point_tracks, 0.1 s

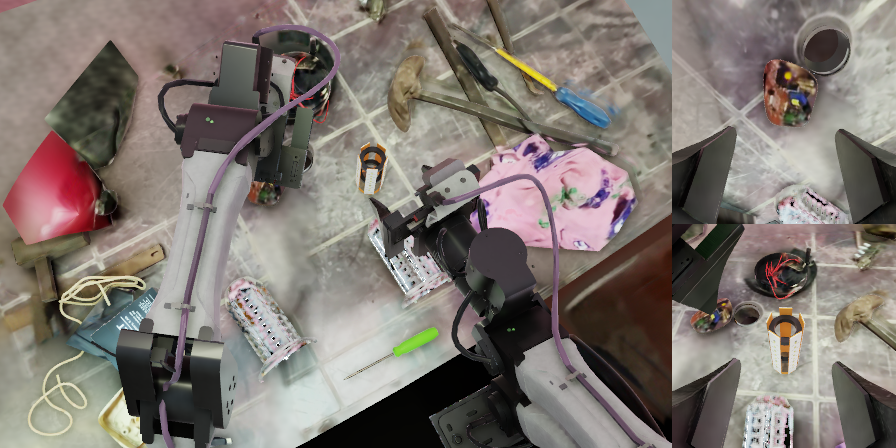R 83 -45 892, -53 -76 38, 84 -52 14, 75. L -104 -78 960, 7 -9 99, 98 21 -5, 81. Camera 985, 0 -25 -97
0: (458.5, 262.0, 0.846)
1: (370.0, 207.7, 0.885)
2: (432.7, 168.8, 0.899)
10: (241.3, 167.7, 0.840)
11: (295.4, 174.0, 0.957)
12: (222.7, 158.9, 0.962)

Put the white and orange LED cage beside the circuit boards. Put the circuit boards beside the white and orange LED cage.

0: (458.5, 262.0, 0.846)
1: (370.3, 207.5, 0.886)
2: (432.6, 169.0, 0.899)
10: (242.4, 169.0, 0.842)
11: (296.0, 176.8, 0.959)
12: (223.3, 161.5, 0.963)
